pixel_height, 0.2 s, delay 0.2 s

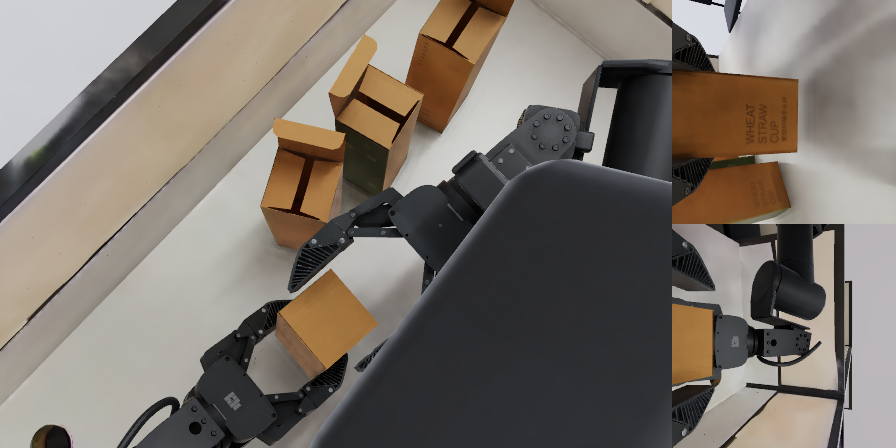R -15 609 25, -74 23 -63, -65 -1 76, 84. L -20 742 22, 62 57 54, -65 0 76, 66. Camera 856, 0 98 19, 100 0 0

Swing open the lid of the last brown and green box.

R313333245500499501483 L318334115500500500489
